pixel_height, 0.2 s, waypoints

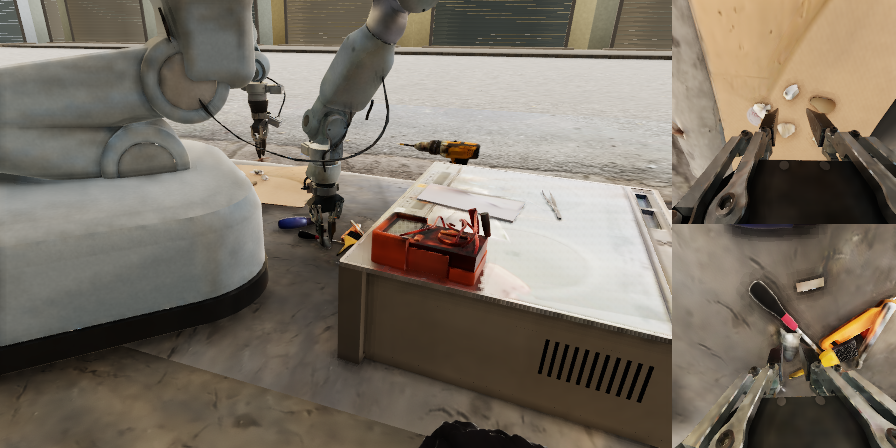R -26 495 1046, 0 100 0, 88 0 48, 23. L -264 409 1573, 0 100 0, -16 0 -99, 39. Camera 512, 0 40 92, 100 0 0

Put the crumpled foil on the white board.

R326240017500500500493 L262154104500500500501
